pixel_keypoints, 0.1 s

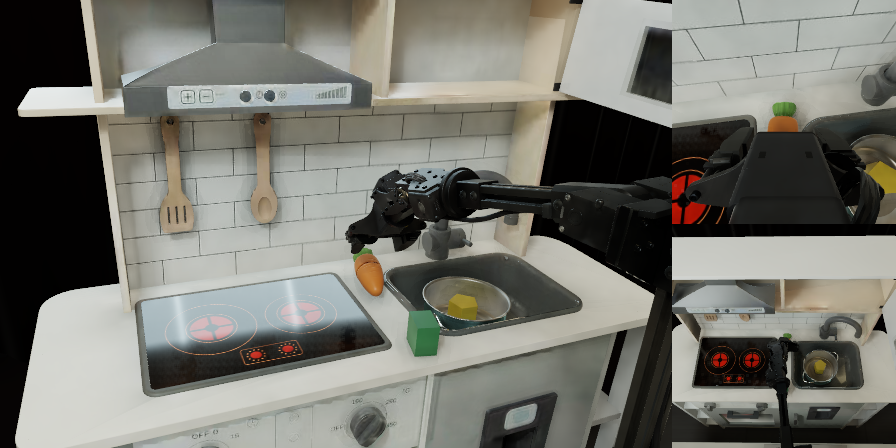R 55 24 745, -19 39 90, 97 -5 23, 50. Camera 446, 4 -92 -39

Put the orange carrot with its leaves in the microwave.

R565478508511537505564531507
